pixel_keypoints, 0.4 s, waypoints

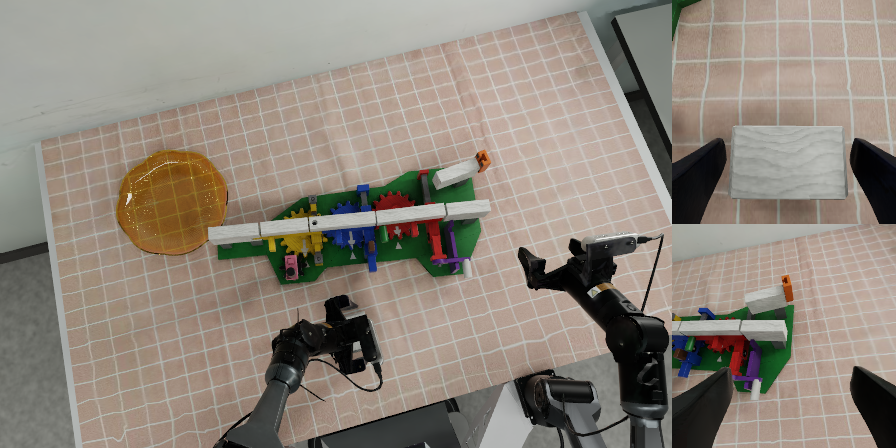R 373 47 941, -23 -49 84, 97 -15 18, 91. L 45 226 1111, 49 11 86, 24 94 -26, 98. Camera 1180, 0 -26 -97

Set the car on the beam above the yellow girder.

R754600500684547501739533499 L492669501529703501514623500
